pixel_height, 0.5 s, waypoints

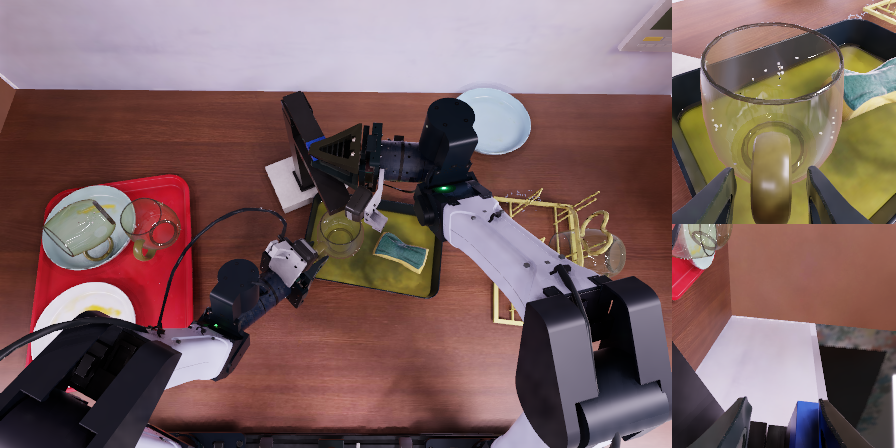R -26 456 283, -99 4 11, -5 -99 -9, 30. L -39 641 187, 67 36 65, 70 0 -72, 35. Camera 707, 0 93 36, 100 0 0

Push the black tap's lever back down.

R320157238496503499498 L316254067501500499501
